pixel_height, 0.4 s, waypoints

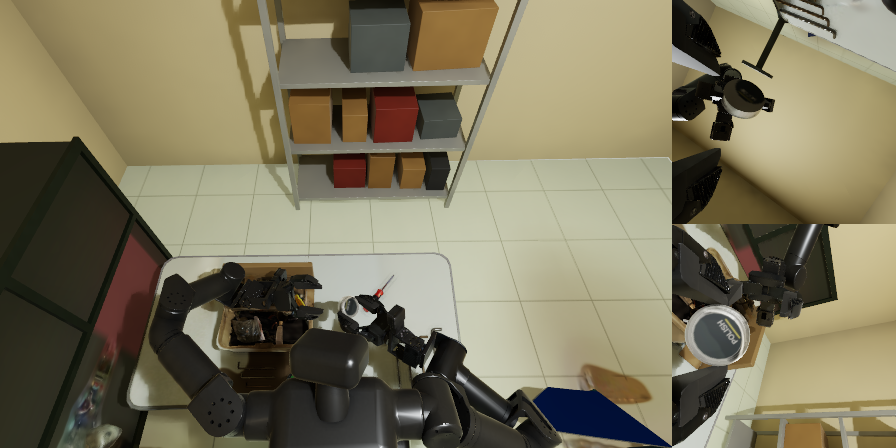R 11 1086 444, -74 19 64, 67 19 72, 68. L -54 1073 458, 99 -9 -13, -2 -87 50, 82. Camera 1392, -2 82 57, 100 2 0

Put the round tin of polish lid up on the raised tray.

R352303299493491478489 L326300318500501501500
